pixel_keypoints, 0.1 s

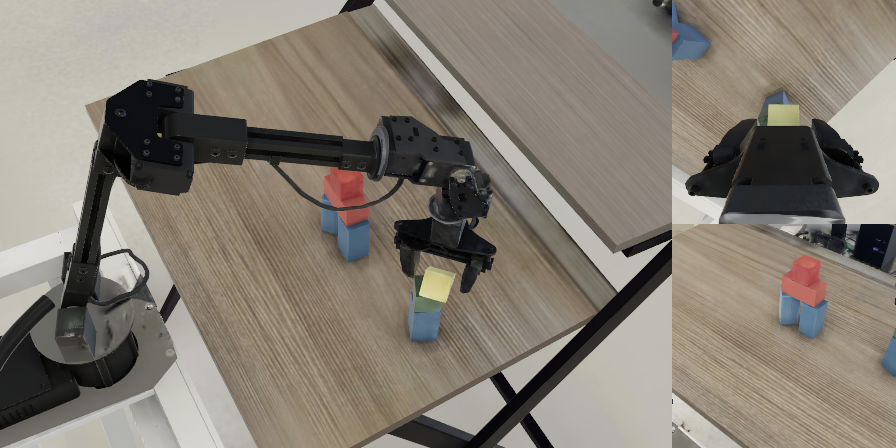R 108 47 950, -2 64 76, 94 26 -20, 50. Camera 870, 1 -64 -76

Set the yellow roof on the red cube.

R618461507569562506637591505
